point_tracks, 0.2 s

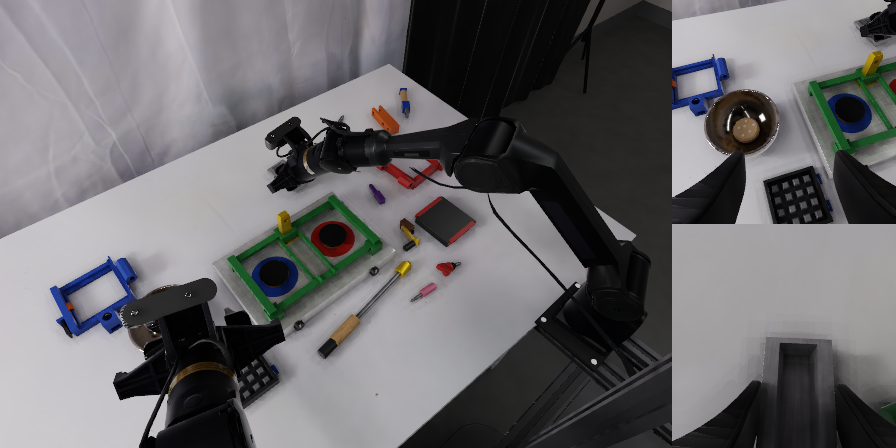R -102 -110 931, -48 7 87, 70 -57 43, 46. L -153 119 499, -29 -17 94, 93 -28 24, 55. Camera 697, 0 -61 -79
0: (312.9, 162.2, 0.827)
1: (277.1, 181.0, 0.917)
2: (299.9, 165.1, 0.946)
10: (203.7, 381.1, 0.387)
11: (234.8, 316.9, 0.508)
12: (169.9, 338.6, 0.490)

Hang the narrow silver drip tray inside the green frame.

0: (312.8, 152.2, 0.805)
1: (278.0, 170.7, 0.898)
2: (296.7, 158.0, 0.921)
10: (203.9, 381.2, 0.387)
11: (234.3, 317.2, 0.508)
12: (170.4, 338.7, 0.491)
